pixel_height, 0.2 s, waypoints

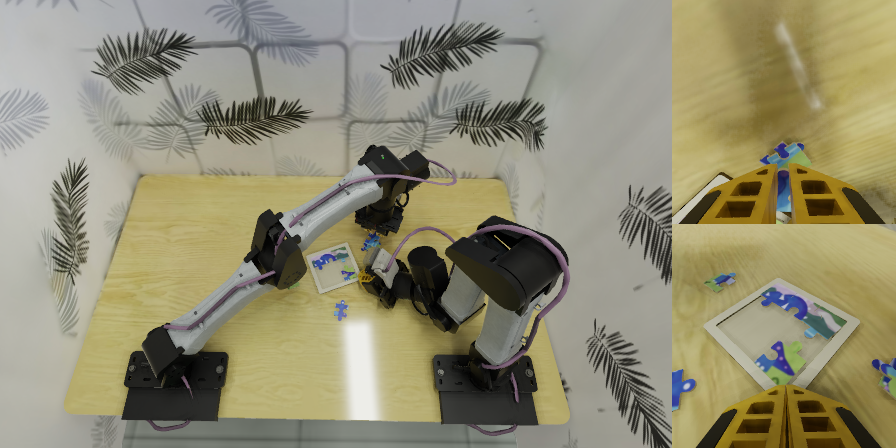R 59 851 328, -80 47 38, 43 1 90, 0. L 92 818 432, 2 100 2, 92 -1 -39, 7. Camera 866, 0 88 48, 100 0 0

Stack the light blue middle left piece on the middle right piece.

R367284000493501493500 L375236021497500504497
